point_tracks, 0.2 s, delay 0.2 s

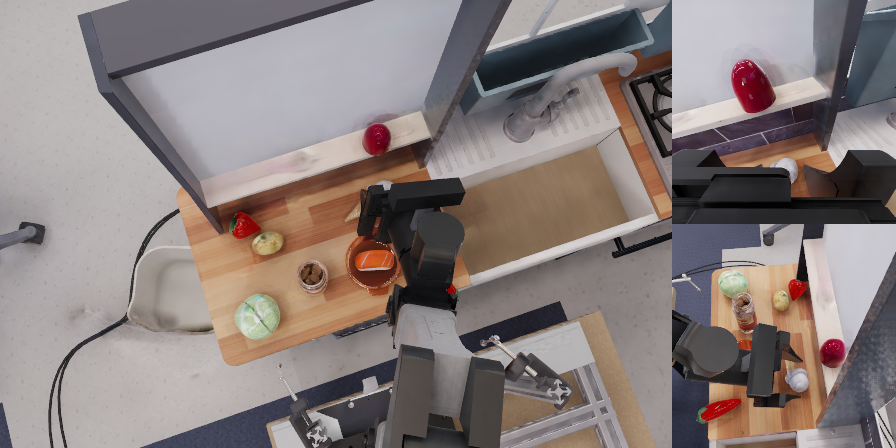R 72 -43 956, -23 -79 58, 97 -11 24, 63. Camera 966, 1 -20 -98
0: (407.3, 260.4, 0.887)
1: (357.8, 197.9, 0.946)
2: (409.7, 192.6, 0.966)

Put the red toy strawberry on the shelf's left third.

0: (397.1, 272.3, 0.835)
1: (343.1, 213.9, 0.907)
2: (398.1, 205.2, 0.923)
